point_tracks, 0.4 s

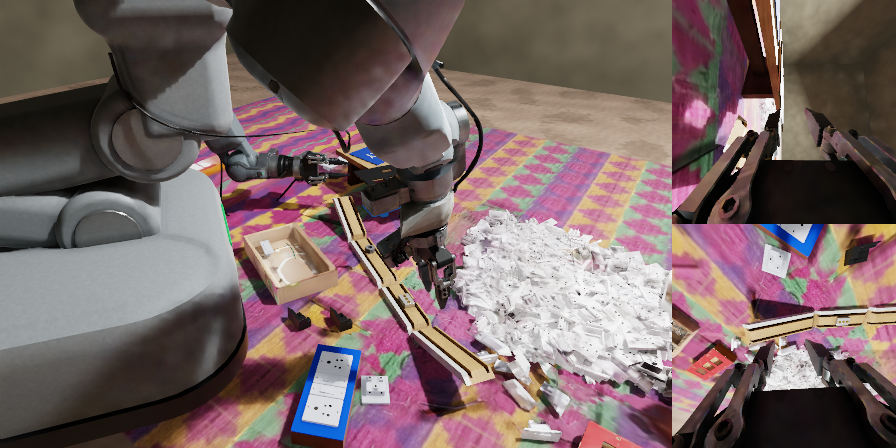R 166 120 754, 19 81 56, -32 -49 81, 45. L 27 -155 1267, 100 5 -7, 1 -86 -51, 33. Camera 663, 0 -86 -51
0: (429.7, 239.0, 0.687)
1: (445.2, 307.8, 0.727)
2: (425.7, 283.8, 0.780)
10: (303.6, 167.5, 1.276)
11: (345.8, 160.5, 1.254)
12: (345.5, 177.8, 1.281)

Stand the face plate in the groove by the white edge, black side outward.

0: (429.6, 239.1, 0.687)
1: (445.3, 307.9, 0.727)
2: (425.8, 283.9, 0.781)
10: (311.8, 174.2, 1.283)
11: (354.1, 167.8, 1.261)
12: (353.5, 184.4, 1.288)
